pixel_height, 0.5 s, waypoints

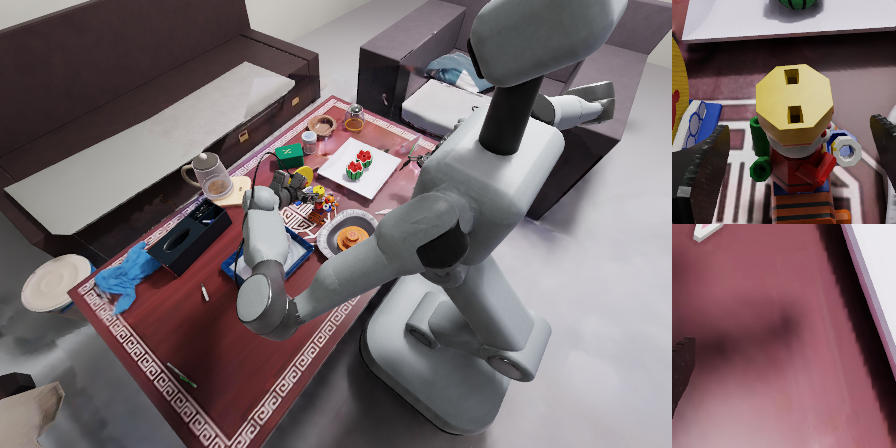R 303 931 863, -65 75 -13, -57 -37 74, 97. L -94 838 716, 40 64 66, 85 2 -53, 59. Camera 1035, 0 83 56, 100 0 0

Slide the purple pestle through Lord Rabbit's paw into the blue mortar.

R443172080493500461501 L311192197500500500501
